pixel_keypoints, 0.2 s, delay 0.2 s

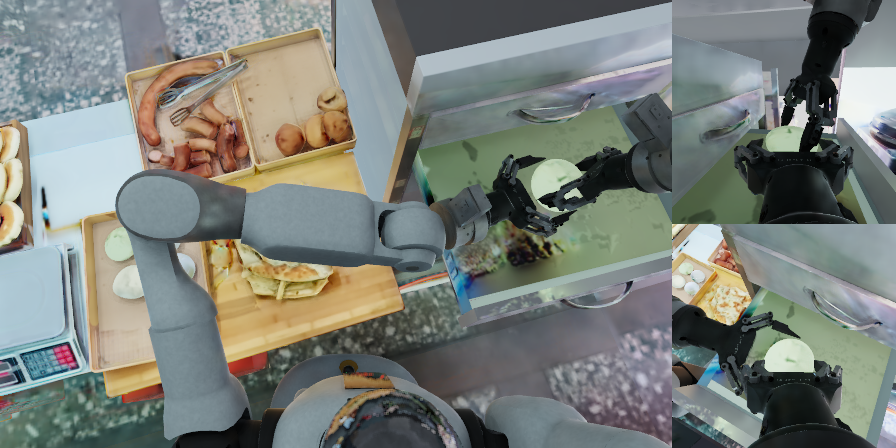R 371 -67 800, -23 5 97, 75 -63 20, 85. L 378 -68 799, 90 -30 31, 39 88 -29, 101. Camera 1241, 0 -31 -95

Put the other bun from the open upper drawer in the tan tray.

R774425500698468501737414500 L669468501744487500706393502
